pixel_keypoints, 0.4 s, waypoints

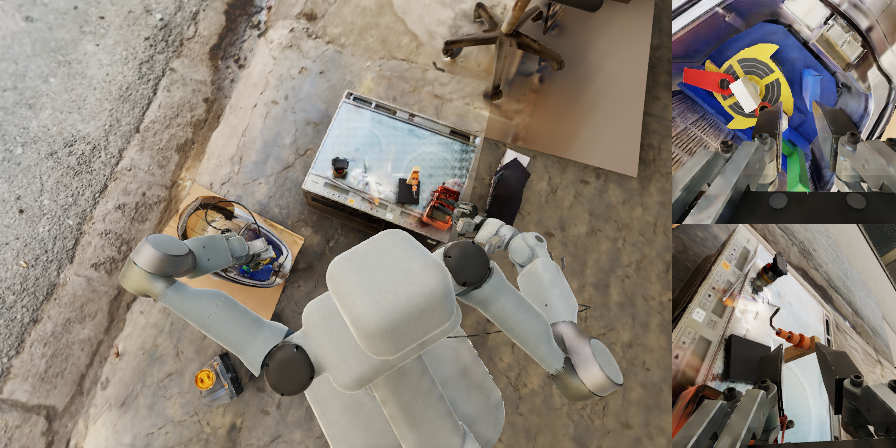R 348 -69 1198, -67 -49 56, 14 -82 -56, 25. L -281 145 1384, 12 23 97, 32 91 -26, 22. Camera 1531, 0 -27 -96

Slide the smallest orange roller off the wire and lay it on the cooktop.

R632493504601475511604456501 L417530502425550501422530503
